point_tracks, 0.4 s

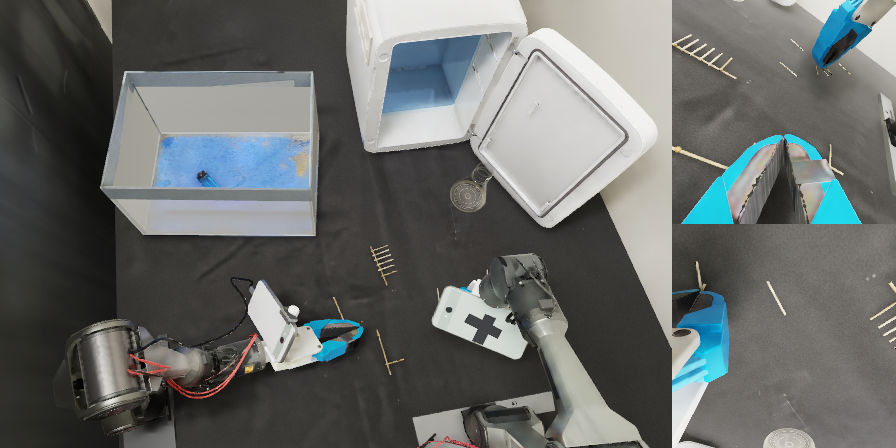R 280 172 944, 0 35 94, -90 -40 15, 1. L 41 211 913, 86 -12 50, 48 53 -70, 0. Camera 968, 1 -36 -93
0: (492.3, 296.7, 0.832)
1: (478.6, 310.8, 0.943)
2: (469.0, 306.4, 0.946)
10: (302.3, 346.7, 0.853)
11: (359.6, 335.0, 0.906)
12: (354.4, 327.9, 0.920)

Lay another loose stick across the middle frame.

0: (454.7, 290.5, 0.828)
1: (443.3, 307.1, 0.938)
2: (435.2, 300.8, 0.942)
